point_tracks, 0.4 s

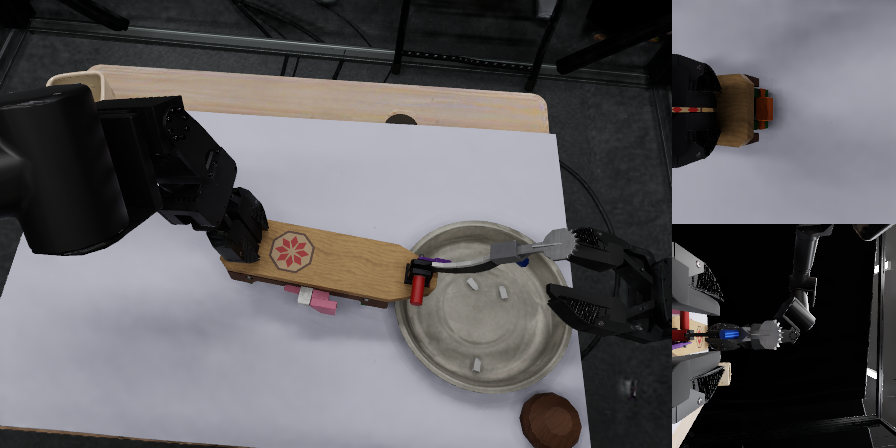R 240 50 588, -95 -27 -18, 18 -90 41, 37. L -106 21 690, 31 45 84, 20 -89 40, 4. Camera 759, 0 -41 -91
0: (650.1, 296.9, 0.610)
1: (556.9, 295.2, 0.577)
2: (557.4, 246.1, 0.600)
10: (204.8, 193.6, 0.589)
11: (255.3, 231.5, 0.695)
12: (250.2, 248.8, 0.685)

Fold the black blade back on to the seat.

0: (637.9, 293.6, 0.607)
1: (543.9, 290.9, 0.573)
2: (544.8, 242.9, 0.596)
10: (204.2, 196.0, 0.592)
11: (254.2, 233.3, 0.698)
12: (249.1, 251.1, 0.688)
